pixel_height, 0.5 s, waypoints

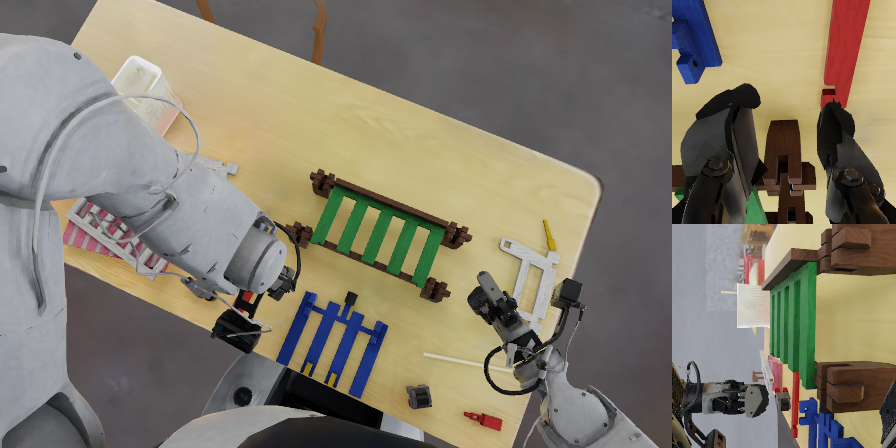R 243 803 99, -45 18 88, 23 97 -7, 119. L -116 831 104, 1 100 -1, -89 2 45, 31. Camera 920, 0 97 24, 100 0 0

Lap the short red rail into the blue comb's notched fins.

R478279117500500500501 L256263054501500501501
